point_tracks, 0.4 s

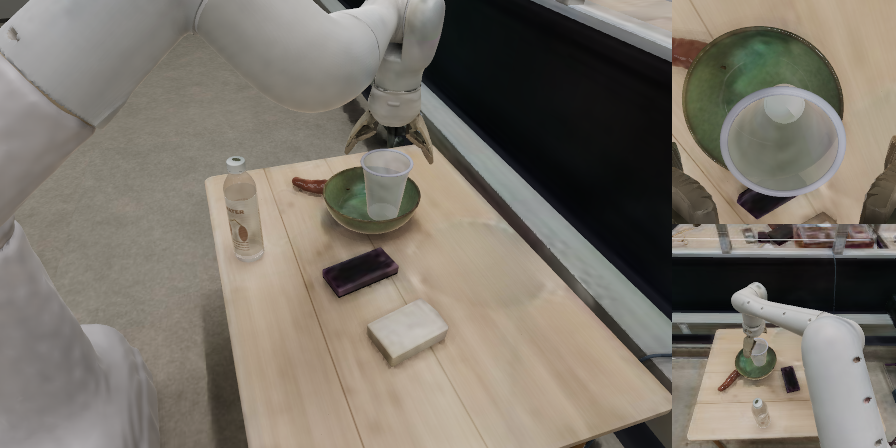R 101 -125 925, -1 78 63, 99 11 -12, 149. Camera 621, 0 -78 -62
0: (393.2, 102.7, 0.850)
1: (344.9, 156.0, 0.935)
2: (431.3, 164.5, 0.915)

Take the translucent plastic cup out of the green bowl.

0: (392.6, 105.5, 0.854)
1: (344.8, 158.7, 0.939)
2: (430.9, 166.6, 0.919)
